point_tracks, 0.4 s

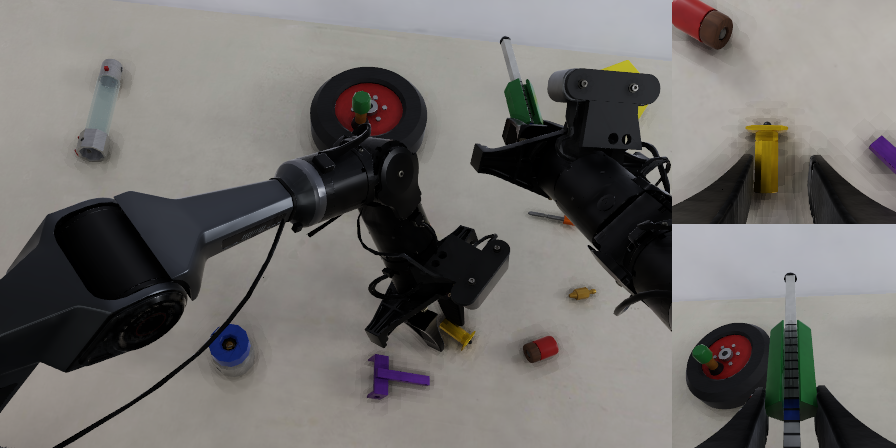R 189 -90 657, -18 -48 86, 97 3 22, 27. L 119 114 743, 38 73 57, -66 64 -38, 31. Camera 722, 0 -49 -87
0: (591.0, 185.6, 0.554)
1: (506.9, 130.9, 0.651)
2: (550.5, 133.6, 0.662)
10: (409.7, 250.0, 0.675)
11: (429.8, 343.2, 0.733)
12: (457.6, 311.0, 0.753)

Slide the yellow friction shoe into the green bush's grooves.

0: (590.8, 185.7, 0.554)
1: (519.3, 131.7, 0.654)
2: (538.0, 132.8, 0.659)
10: (411.7, 253.4, 0.683)
11: (433.0, 343.9, 0.743)
12: (460.6, 310.9, 0.762)
